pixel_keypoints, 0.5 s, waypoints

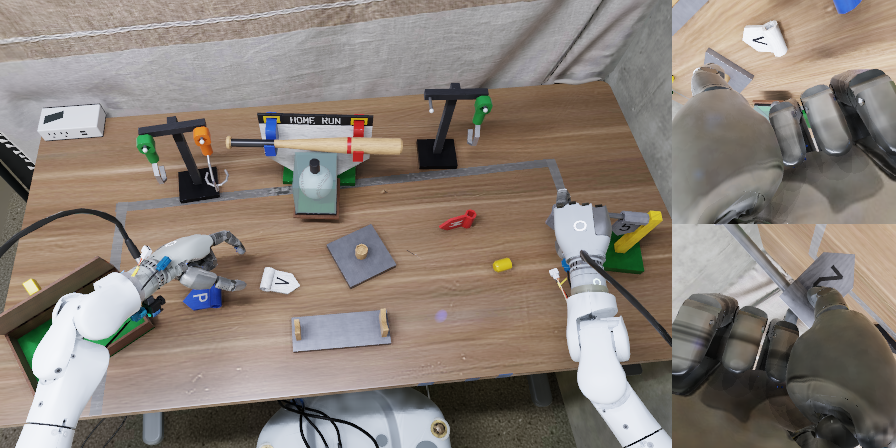R 451 -24 1011, 42 -23 88, -8 96 28, 20, tips -47 -145 238, -45 -174 238, -21 -138 141, 0 -139 138, 20 -145 131. L -186 86 979, 58 44 68, -13 -78 61, 65, tips -59 123 237, -58 201 237, -21 140 139, 0 142 135, 20 148 127. Camera 1030, 0 -47 -88

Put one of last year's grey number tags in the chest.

R668507456650478476651493469t500500500i500500500 L377495516443507467435556445t500500500i500500500m500500500
